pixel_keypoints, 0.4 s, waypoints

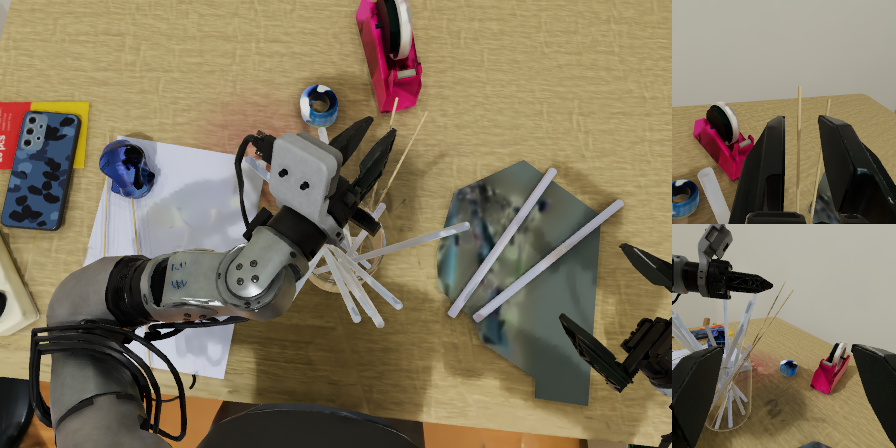R 233 56 439, -73 -68 0, 68 -73 10, 78. L 37 -82 453, 60 -77 23, 79 53 -32, 20. Camera 701, 4 -20 -98

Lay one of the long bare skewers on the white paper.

R858734500727660499799532500 L479479518575345520543319516
